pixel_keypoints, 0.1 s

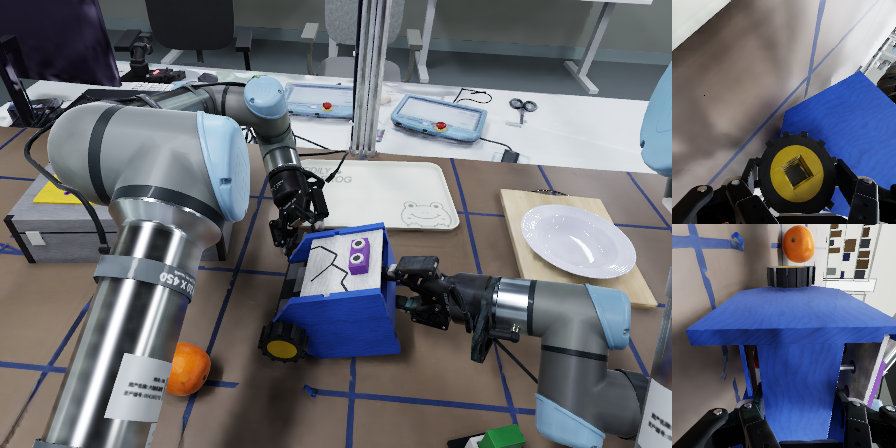R 78 101 701, -86 -6 51, -30 -75 -59, 61. L -56 52 831, 28 87 -41, 67 -48 -56, 75. Camera 642, 4 -76 -65

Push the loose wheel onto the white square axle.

R623610500551607484545581517 L455463494479533508462553481
